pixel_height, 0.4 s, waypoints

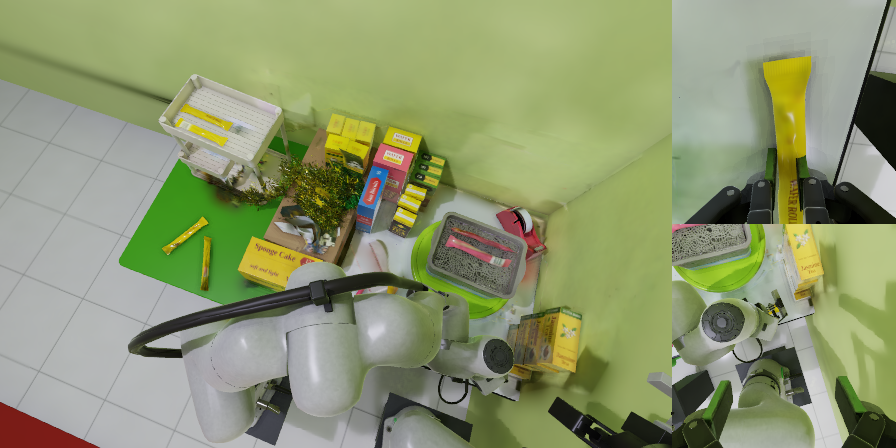R 386 627 -94, 15 97 21, 82 0 -57, 91. L 336 1121 8, 1 100 1, -19 1 -98, 20. Camera 1134, 0 93 36, 100 0 0

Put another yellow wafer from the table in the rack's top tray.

R585424506500500500500 L454356056499500501499
